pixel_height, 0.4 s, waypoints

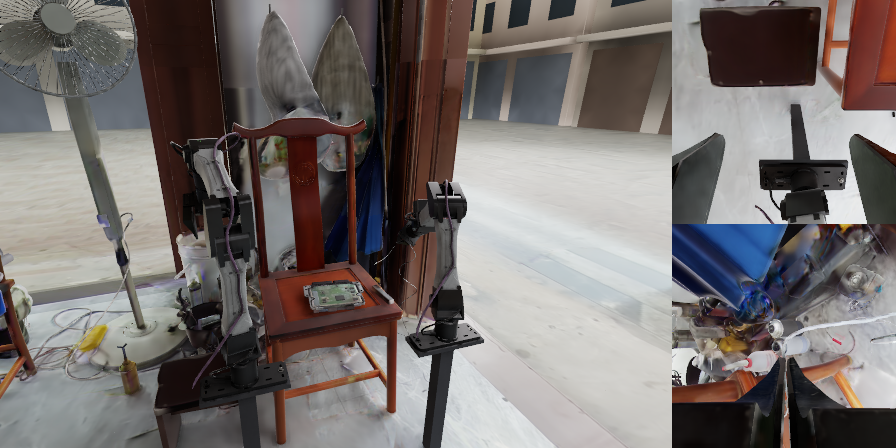R 263 571 1391, -18 49 85, 74 64 -20, 1. L -343 361 949, -13 89 44, 95 -1 30, 87. Camera 1094, 0 34 94, 100 0 0

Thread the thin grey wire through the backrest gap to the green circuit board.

R396225596524491503499 L214231733
